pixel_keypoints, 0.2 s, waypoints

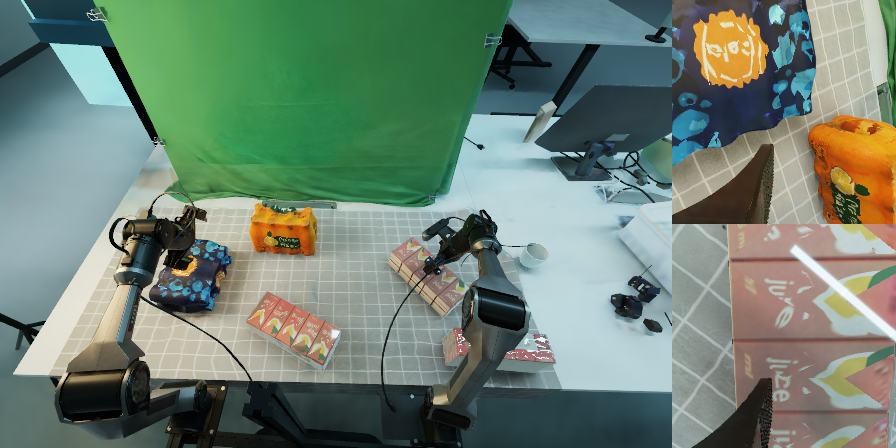R 316 114 924, -16 48 86, 79 -46 40, 99. L -367 38 778, -7 9 99, 29 -95 11, 99. Camera 890, 3 -62 -78

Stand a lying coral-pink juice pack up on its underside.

R621531499589571498613542499 L319557462351520468331586466
